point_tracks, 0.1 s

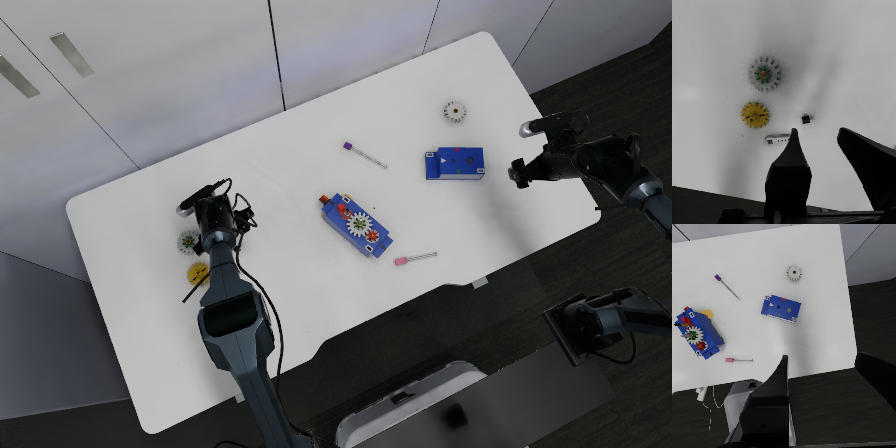R 390 -113 1028, -11 -4 99, 95 -31 9, 84. L -243 32 1164, -9 25 97, 77 -60 22, 52. Camera 1229, 2 -26 -96
0: (566.9, 161.9, 0.909)
1: (509.3, 174.5, 1.023)
2: (557.7, 158.8, 1.033)
10: (220.8, 225.3, 1.048)
11: (240.4, 228.7, 1.172)
12: (214.2, 248.0, 1.156)

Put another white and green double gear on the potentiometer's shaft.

0: (567.0, 162.0, 0.909)
1: (509.3, 174.6, 1.023)
2: (558.0, 158.8, 1.033)
10: (198.1, 224.2, 1.045)
11: (218.9, 224.4, 1.169)
12: (193.7, 245.4, 1.154)
